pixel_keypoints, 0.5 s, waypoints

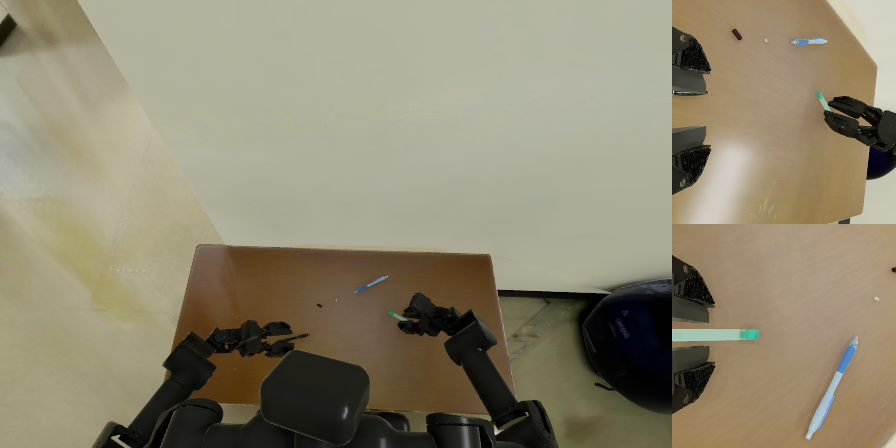R 237 331 1316, -49 17 86, 48 -76 43, 20. L -148 365 1206, 81 13 58, 21 85 -49, 29. Camera 1328, -1 -49 -87

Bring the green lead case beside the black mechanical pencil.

R591645500566645504569638497 L419673500455680502453661498
